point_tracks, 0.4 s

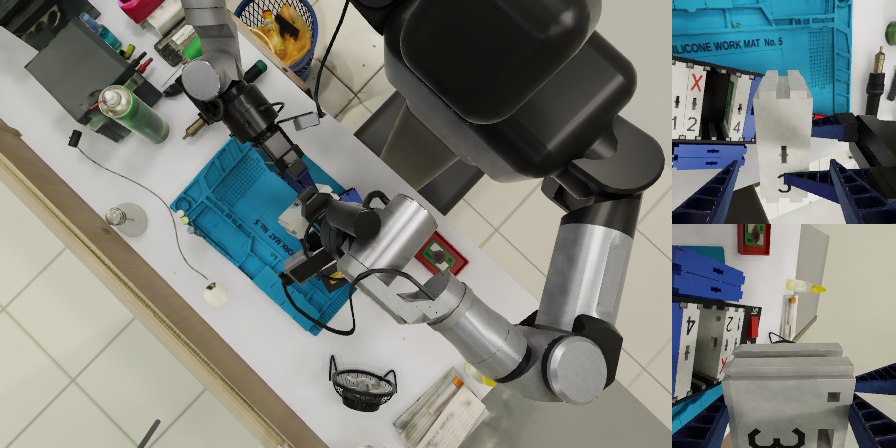R -44 -51 839, 63 69 36, 37 13 -92, 80. L -35 -16 781, -37 -13 92, -63 -69 -35, 71. Camera 1051, 0 -8 -100
0: (271.5, 151.4, 0.796)
1: (305.6, 195.9, 0.885)
2: (322.2, 199.9, 0.793)
10: (342.2, 223.9, 0.670)
11: (300.3, 197.1, 0.765)
12: (332.5, 232.2, 0.797)

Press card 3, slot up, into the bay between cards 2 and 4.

0: (271.5, 151.4, 0.797)
1: (306.7, 196.1, 0.879)
2: (321.0, 199.6, 0.800)
10: (337.9, 223.2, 0.685)
11: (297.5, 197.0, 0.779)
12: (329.2, 231.2, 0.811)
